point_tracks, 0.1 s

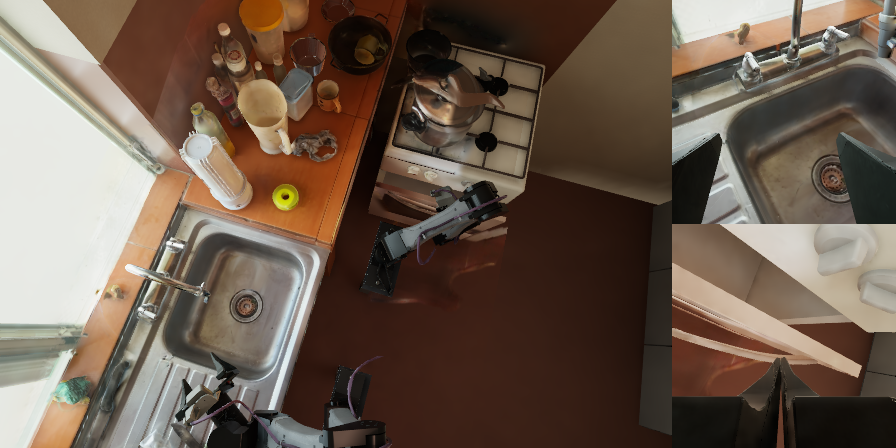R 453 -55 1368, 31 -61 73, 80 -25 -55, 0. L -337 359 901, -69 -68 25, 72 -67 17, 86. Camera 1116, 0 -27 -96
0: (455.1, 229.2, 1.280)
1: (455.0, 210.1, 1.373)
2: (460.3, 208.6, 1.362)
10: (228.8, 409.5, 0.871)
11: (215.7, 354.2, 0.910)
12: (181.5, 386.1, 0.892)

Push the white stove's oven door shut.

0: (450.5, 232.1, 1.343)
1: (451.4, 215.9, 1.441)
2: (455.3, 213.1, 1.429)
10: (228.8, 409.5, 0.871)
11: (215.8, 354.1, 0.910)
12: (181.4, 386.2, 0.892)
